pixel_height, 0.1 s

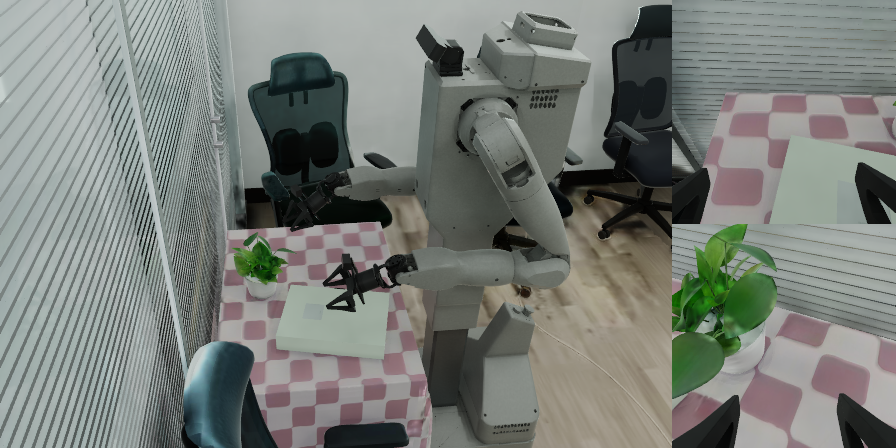R -158 1207 1765, -76 49 -43, -47 4 88, 60. L -21 1163 1347, -93 36 -8, -10 -3 99, 89. Camera 1384, 0 56 83, 100 0 0

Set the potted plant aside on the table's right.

R282230160500490494492 L328295222
